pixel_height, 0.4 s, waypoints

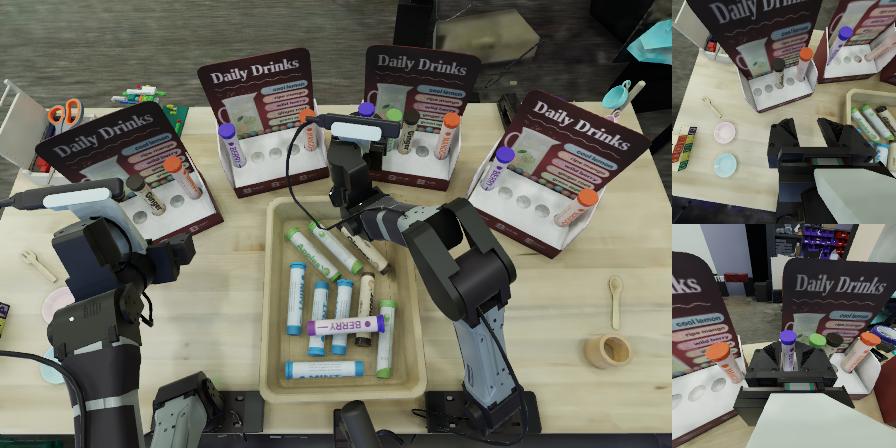R 53 699 577, 21 11 97, 98 -6 -20, 27. L -316 660 280, -10 71 70, 99 0 14, 49. Camera 844, -1 90 43, 100 2 0

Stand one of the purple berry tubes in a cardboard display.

R366118145500499501512 L160241184500500500499
